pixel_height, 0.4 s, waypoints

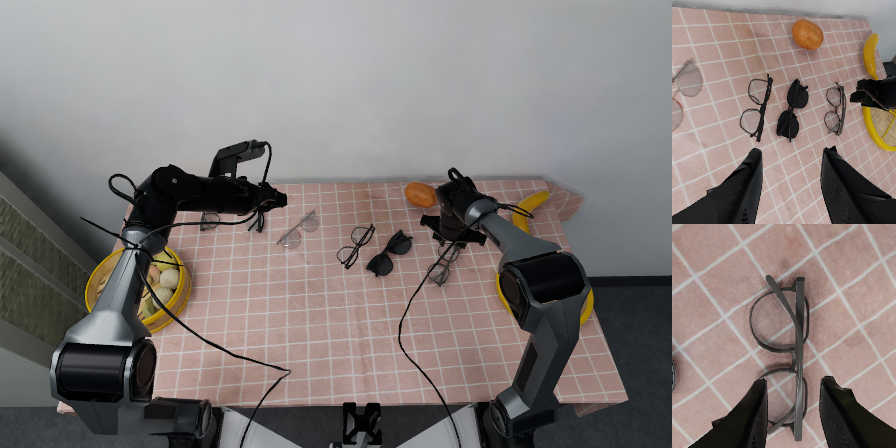R 263 828 503, 19 98 11, 87 -12 -48, 29. L -124 618 471, 62 66 41, 78 -55 -29, 33. Camera 923, -1 83 56, 100 1 0

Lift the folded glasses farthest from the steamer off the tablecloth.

R452243093497501497499 L280200308499504497499
